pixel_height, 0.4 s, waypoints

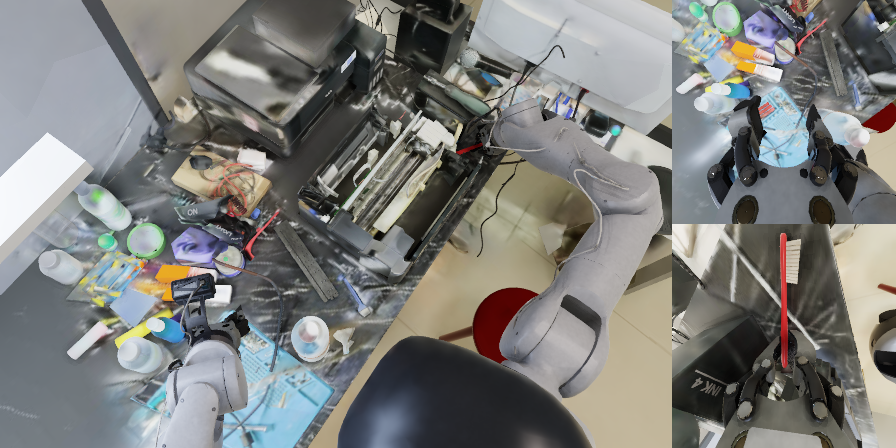R 378 1175 667, -14 93 33, 36 36 -86, 8. L -214 944 171, -15 81 57, 97 0 25, 58. Camera 1194, 0 94 35, 100 0 0

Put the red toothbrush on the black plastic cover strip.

R498134053500500500492 L222316250500500500501
